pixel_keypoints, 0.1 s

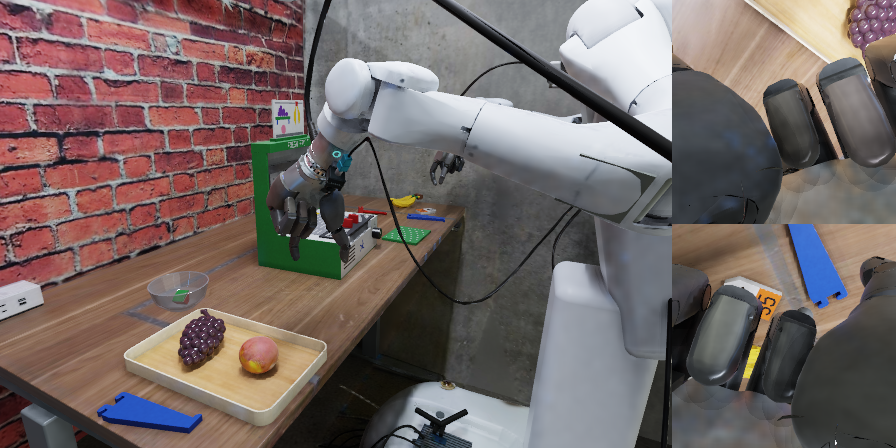R 379 -154 1465, -23 97 1, 6 2 -100, 46, tips -23 -128 249, -21 -185 250, -3 -137 150, 18 -140 143, 34 -152 127. L -33 57 679, 10 99 12, -87 3 50, 87, tips -57 117 239, -60 219 238, -19 146 142, 0 150 131, 19 159 122. Camera 418, 0 -96 -28

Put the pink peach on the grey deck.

R610390500600439504607436496t500500500i500501500r500500500 L464464465447572470504572469t500500500i500500500
